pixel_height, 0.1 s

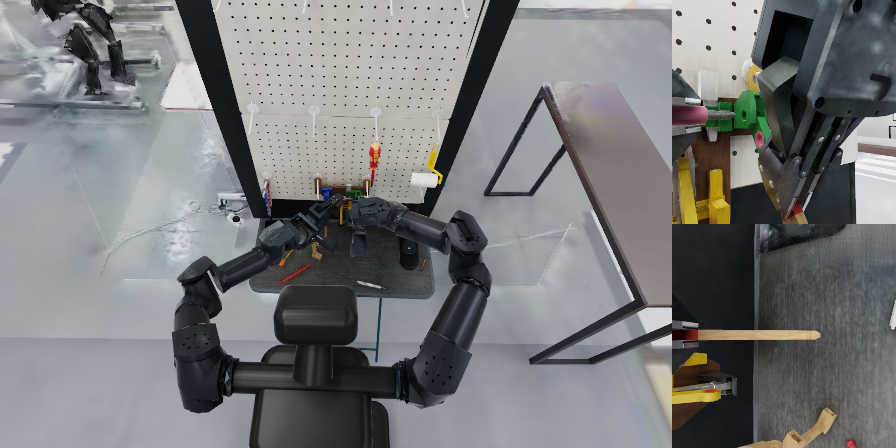R 82 1077 734, 2 86 51, -100 1 3, 8. L 15 1023 785, 70 -3 71, 1 100 4, 15. Camera 1369, 0 83 55, 100 -1 0

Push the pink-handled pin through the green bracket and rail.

R358219296500500500492 L339200346500500500485
